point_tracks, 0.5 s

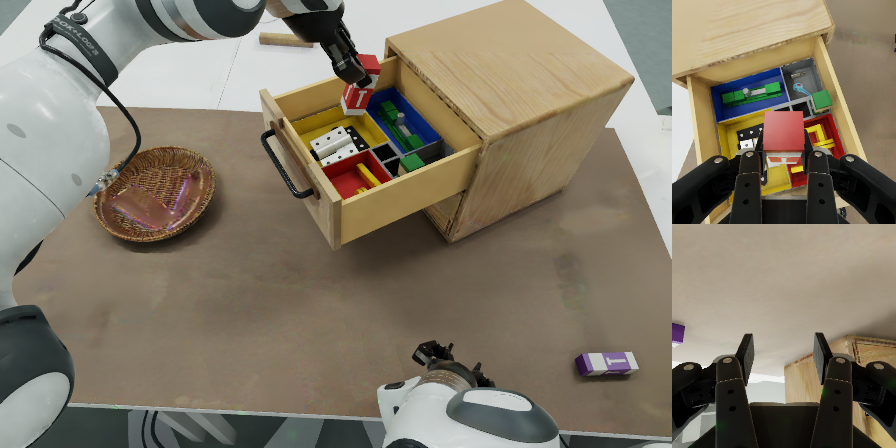R 214 229 761, 40 -6 92, -79 -53 31, 49. L 36 -230 680, 49 32 81, 22 85 -47, 33. Camera 862, 0 -57 -82
0: (450.9, 386.8, 0.651)
1: (480.5, 372.1, 0.751)
2: (444.7, 346.7, 0.772)
10: (318.5, 17.0, 0.582)
11: (364.2, 84.4, 0.667)
12: (355.5, 60.3, 0.692)

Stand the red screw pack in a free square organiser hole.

0: (476.0, 377.1, 0.675)
1: (513.3, 376.6, 0.759)
2: (482.3, 344.9, 0.790)
10: (359.9, 47.1, 0.631)
11: (399.1, 93.3, 0.724)
12: (387.2, 76.4, 0.741)
